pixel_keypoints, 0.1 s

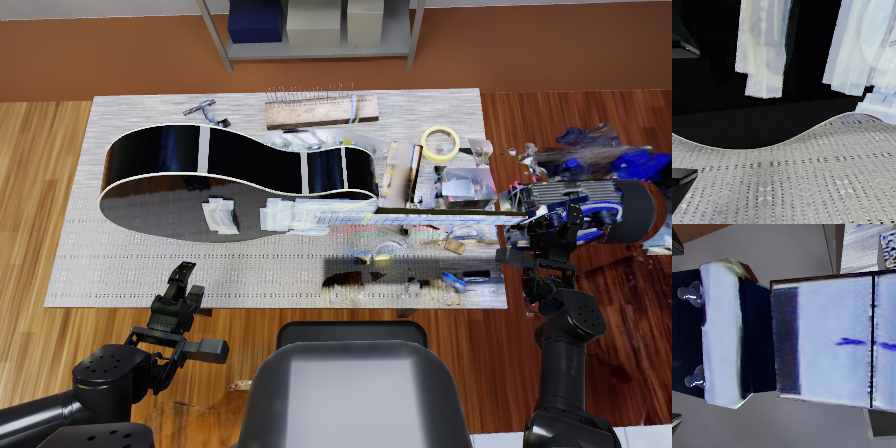R 515 -49 908, 18 -96 20, 17 -17 -97, 105. L -299 108 818, 19 -72 67, -5 67 74, 80. Camera 901, -4 -31 -95

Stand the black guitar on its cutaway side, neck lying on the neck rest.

R718562485704493483741478489 L333652500365597503354554497
